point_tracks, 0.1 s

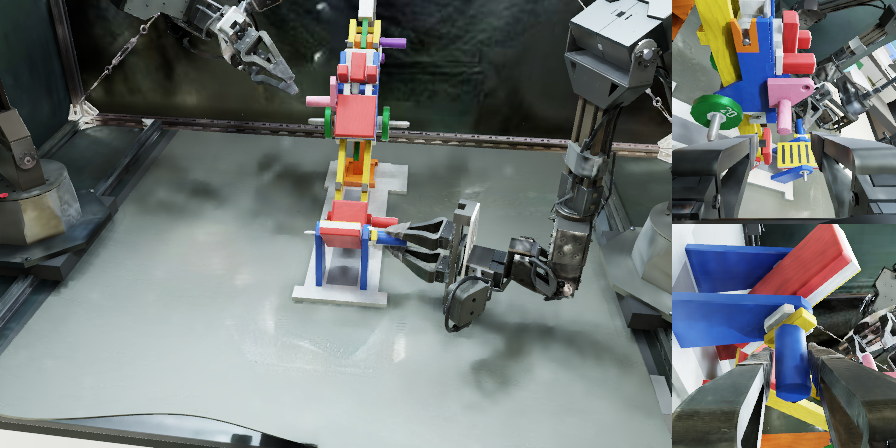R 77 20 869, -94 -20 29, 0 -83 -56, 18. L -69 -213 969, 80 57 -19, -10 -19 -98, 40. Camera 587, 0 -83 -56
0: (482.2, 257.6, 0.834)
1: (392.2, 249.9, 0.880)
2: (393.6, 227.0, 0.859)
10: (228.6, 40.6, 0.992)
11: (286.5, 73.4, 0.940)
12: (293.2, 89.6, 0.998)

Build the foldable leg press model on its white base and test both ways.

0: (474.7, 258.6, 0.836)
1: (385.5, 247.6, 0.879)
2: (386.7, 229.2, 0.862)
10: (228.6, 40.4, 0.992)
11: (286.5, 73.1, 0.939)
12: (293.3, 89.5, 0.998)
